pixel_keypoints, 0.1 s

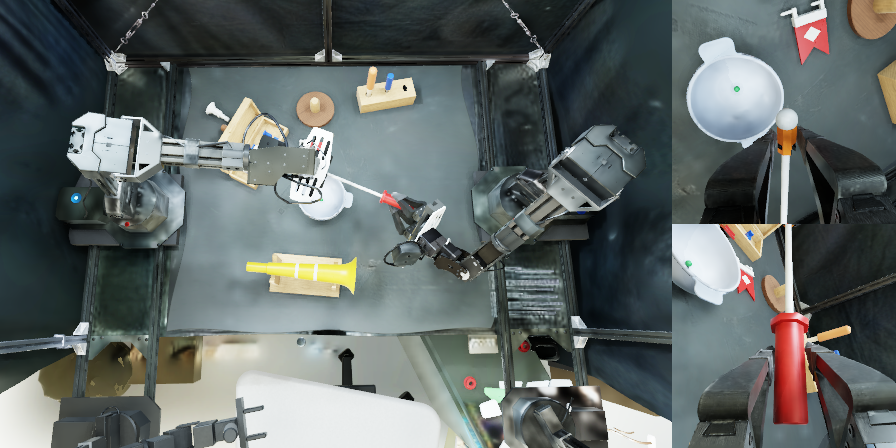R 132 -51 939, -65 -66 38, 22 -64 -74, 21. L -37 -120 935, 4 -8 100, 33 -94 -9, 14. Camera 1058, 1 -21 -98

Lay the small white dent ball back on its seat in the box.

R599522497558474489561464505 L480416495487416497484428495
